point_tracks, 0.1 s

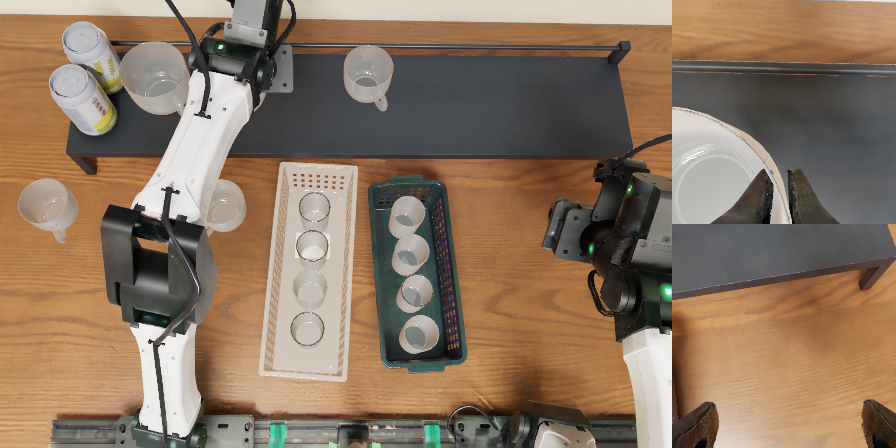R 329 -12 759, 8 -35 93, 99 15 -3, 70. L -113 -240 871, -2 -28 96, 100 0 2, 10. Camera 928, 3 -31 -95
0: (614.7, 250.3, 0.647)
1: (547.1, 210.3, 0.760)
2: (614.0, 220.5, 0.758)
10: (253.5, 69.7, 0.756)
11: (272.5, 68.6, 0.872)
12: (253.2, 68.5, 0.871)

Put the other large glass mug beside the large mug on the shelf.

0: (614.7, 250.2, 0.647)
1: (547.3, 210.1, 0.760)
2: (613.8, 220.1, 0.758)
10: (254.4, 68.5, 0.769)
11: (269.7, 67.6, 0.884)
12: (256.9, 67.5, 0.884)
